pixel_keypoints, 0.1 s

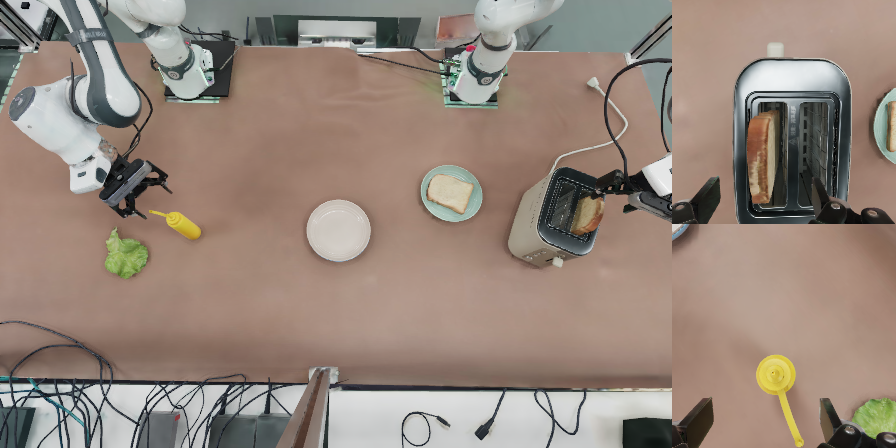R -479 -51 905, 27 49 83, -62 75 -24, 84. L 674 -55 833, -4 29 96, -91 -40 8, 73. Camera 1045, 0 -31 -95

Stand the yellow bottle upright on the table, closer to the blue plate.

R301453540345469536322509537 L817438500752455500790479500
